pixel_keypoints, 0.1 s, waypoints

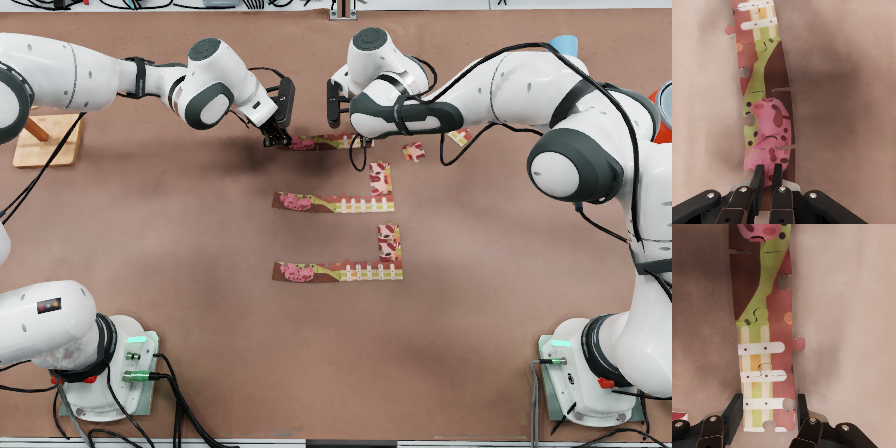R 75 -233 1184, 2 36 93, -3 -93 36, 50. L -132 -225 1180, 38 36 85, -9 93 -35, 12. Camera 1038, -2 -35 -94

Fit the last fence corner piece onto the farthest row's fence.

R533326488532388486530347491 L428340502450383504451371502
